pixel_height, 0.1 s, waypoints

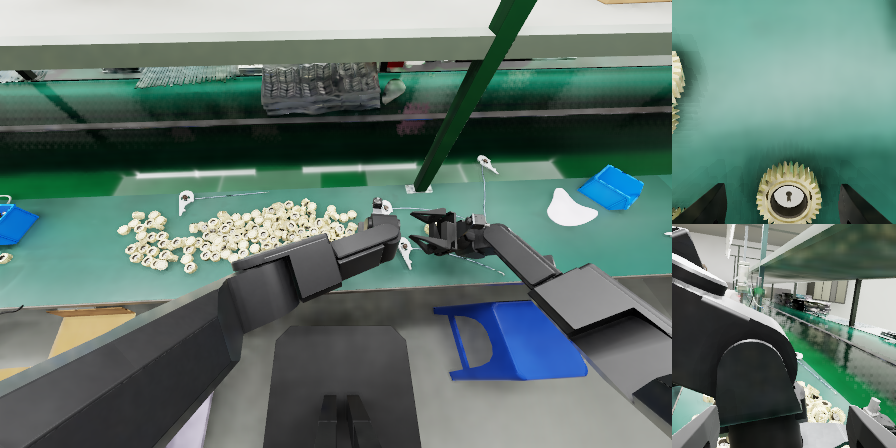R 194 456 257, -95 -25 16, 19 -11 98, 59. L 113 610 289, 1 97 23, 100 1 -8, 51. Base. Camera 641, 0 87 50, 100 0 0

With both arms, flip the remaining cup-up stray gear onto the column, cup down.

R422225187503498507501 L372241028500500500499 B500499500
